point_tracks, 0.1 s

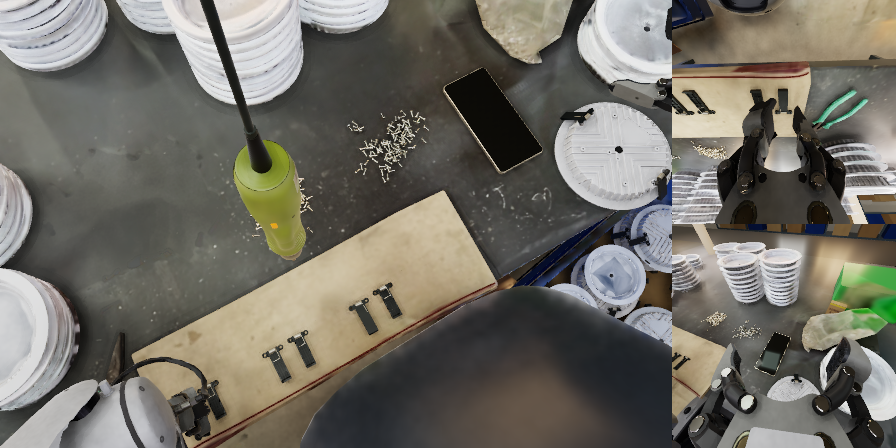R 347 -206 635, -75 -53 39, 63 -74 21, 121. L -198 250 698, -1 28 96, -88 45 -14, 21. Camera 791, 0 -28 -96
0: (745.8, 90.6, 0.587)
1: (604.8, 87.8, 0.620)
2: (667.8, 5.4, 0.650)
10: (150.3, 428.4, 0.583)
11: (165.3, 429.1, 0.695)
12: (195.2, 412.8, 0.701)

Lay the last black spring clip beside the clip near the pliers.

10: (144.9, 427.6, 0.572)
11: (161.4, 429.2, 0.684)
12: (191.7, 412.6, 0.690)
